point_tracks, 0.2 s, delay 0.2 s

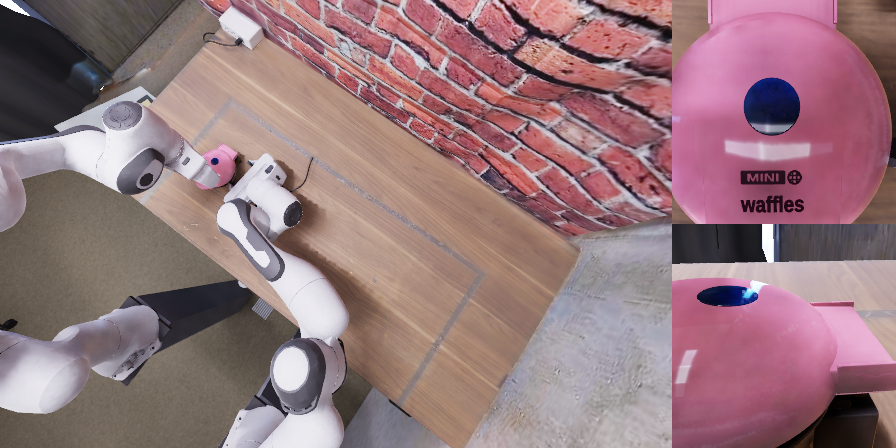R -305 -162 891, -68 -49 55, 64 -76 12, 77. L -404 -159 796, -1 17 99, 82 57 -9, 78. Camera 899, 0 -14 -99
0: (261.3, 189.4, 0.825)
1: (231.4, 185.1, 0.885)
2: (251.8, 162.9, 0.896)
10: (172.5, 151.6, 0.678)
11: (209.6, 178.5, 0.791)
12: (183.6, 159.9, 0.800)

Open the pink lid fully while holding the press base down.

0: (261.6, 190.0, 0.825)
1: (231.7, 185.7, 0.885)
2: (252.2, 163.4, 0.897)
10: (175.2, 167.5, 0.725)
11: (210.1, 190.0, 0.840)
12: (185.2, 172.4, 0.848)
